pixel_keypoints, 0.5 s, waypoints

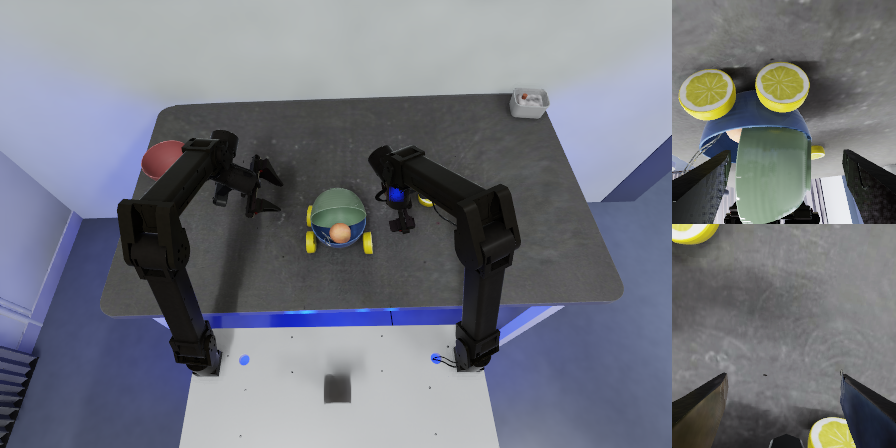R 162 -25 983, 14 40 91, 12 90 -42, 68. L -149 -72 951, 69 31 66, 1 -91 42, 69. Camera 920, -2 -51 -86

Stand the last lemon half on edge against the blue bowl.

R556432605575431571586471563 L403431500444434502441483498
